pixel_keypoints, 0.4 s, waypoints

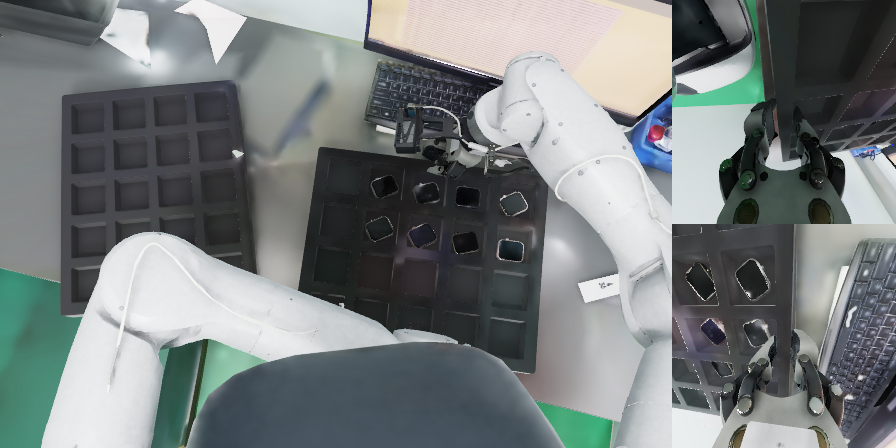R 168 -102 954, -39 28 88, 14 -93 35, 19. L 121 201 886, 9 10 99, 14 -99 9, 20. Camera 994, 0 -24 -97

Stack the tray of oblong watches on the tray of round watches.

R642372511599422514600406506 L583701511579677508578695510
